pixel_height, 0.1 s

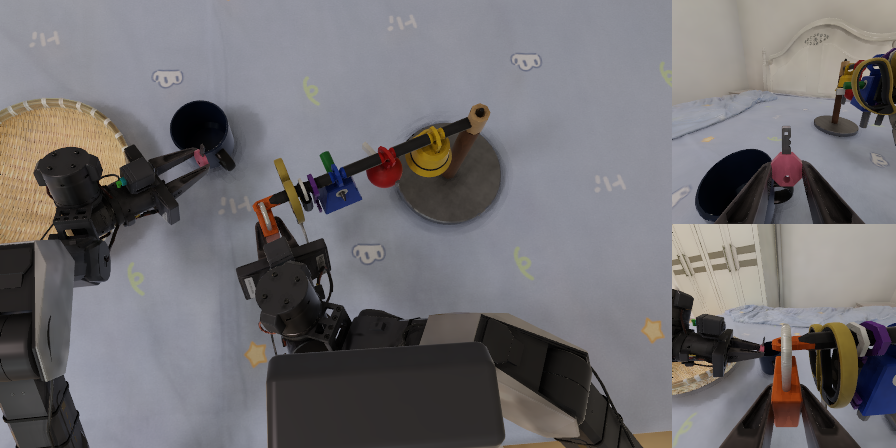R -87 818 191, -32 46 83, 94 3 35, 20. L -201 874 301, 75 32 58, 61 1 -80, 26. Camera 1002, 0 97 23, 100 0 0

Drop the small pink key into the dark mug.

R271229181500500497480 L192148126500495501474
